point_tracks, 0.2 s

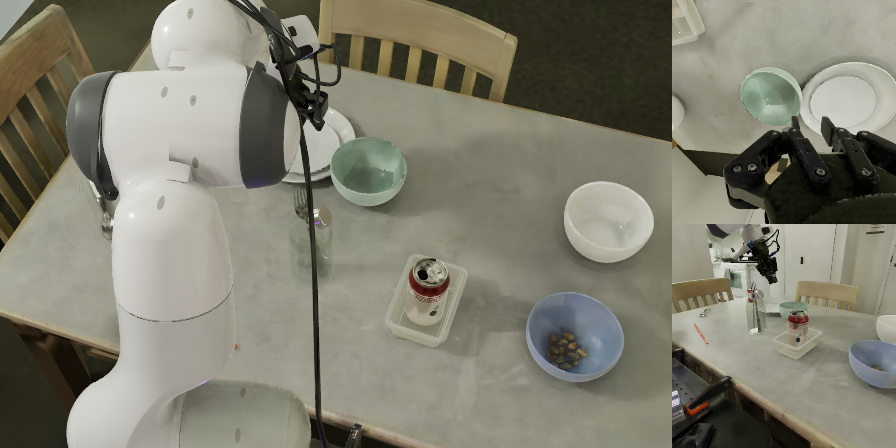R -45 -175 1438, 37 45 82, -82 -27 51, 33. Camera 1227, 0 -59 -80
0: (280.2, 79.4, 1.340)
1: (322.3, 124.0, 1.425)
2: (297.5, 117.7, 1.452)

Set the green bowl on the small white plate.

0: (314.4, 85.7, 1.390)
1: (339.7, 136.5, 1.478)
2: (312.4, 131.1, 1.495)
